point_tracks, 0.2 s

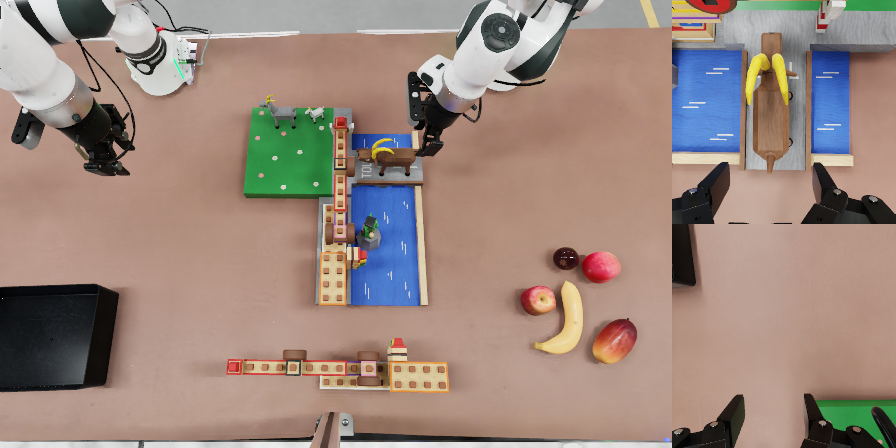R -427 -130 811, 2 33 94, 1 -94 33, 53. L 208 -207 1001, -19 33 93, 1 -94 33, 72. Camera 1047, -2 -33 -94
0: (89.2, 126.1, 0.698)
1: (121.4, 175.7, 0.799)
2: (128.2, 143.8, 0.823)
10: (440.1, 113.1, 0.890)
11: (418.4, 125.2, 1.017)
12: (420.6, 157.5, 0.986)

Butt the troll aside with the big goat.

0: (89.2, 126.1, 0.698)
1: (121.4, 175.8, 0.799)
2: (128.2, 143.7, 0.823)
10: (438.2, 118.3, 0.900)
11: (414.6, 129.3, 1.025)
12: (416.5, 161.3, 0.994)
